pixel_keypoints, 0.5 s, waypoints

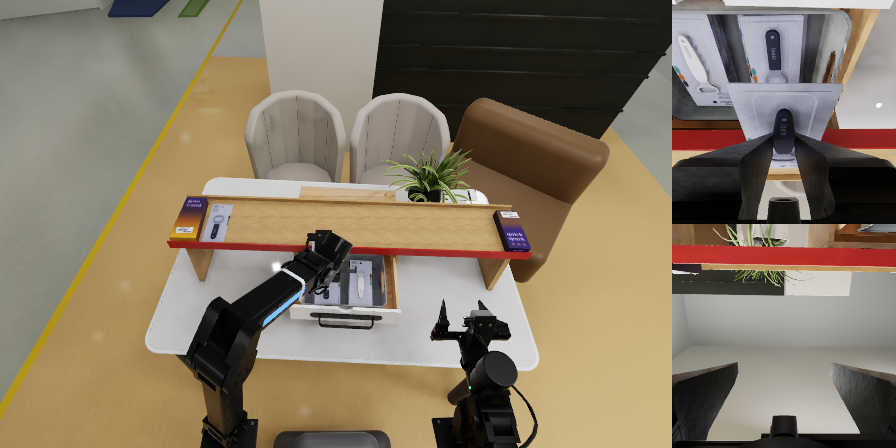R 298 192 816, 0 -75 66, -100 -1 -1, 84. L -37 126 945, -3 10 99, -100 -4 -3, 17. Camera 1095, 3 -63 -77

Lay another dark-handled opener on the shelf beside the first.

R638697500 L425512578430516569437517568
